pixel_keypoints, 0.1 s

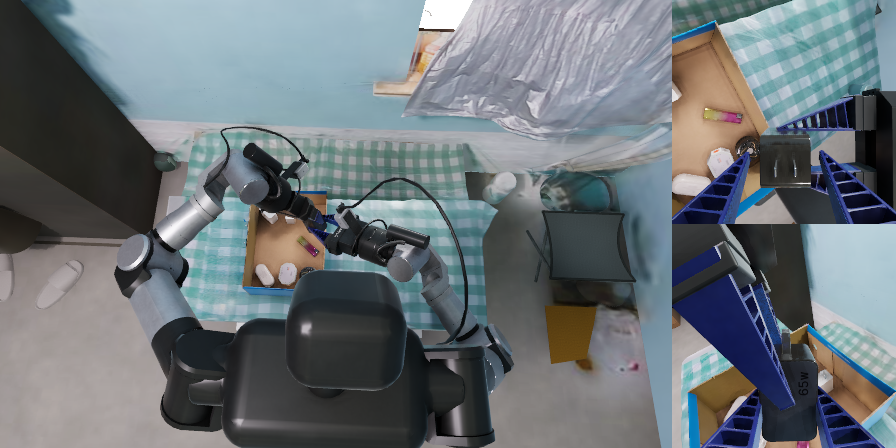R -55 -3 1149, -84 -32 43, 51 -73 45, 41. L -65 -14 1135, 50 28 82, 81 21 -55, 64. Camera 1341, 0 -31 -95

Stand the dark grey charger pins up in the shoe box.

R518521500477502508481494492 L450472503483496513471490492
